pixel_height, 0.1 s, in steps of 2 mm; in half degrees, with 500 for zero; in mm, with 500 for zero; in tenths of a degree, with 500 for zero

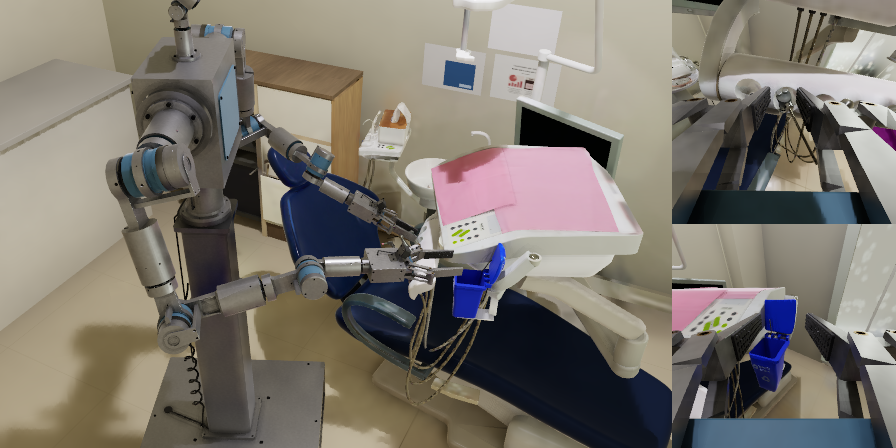R 283 992 1287, 98 10 18, 18 1 -98, 58. L 236 1206 1708, 87 45 -20, -17 -12 -98, 35. Base. Camera 2172, 0 56 83, 100 0 0

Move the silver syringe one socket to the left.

R454262590500500500502 L412234483500500500465 B500500500
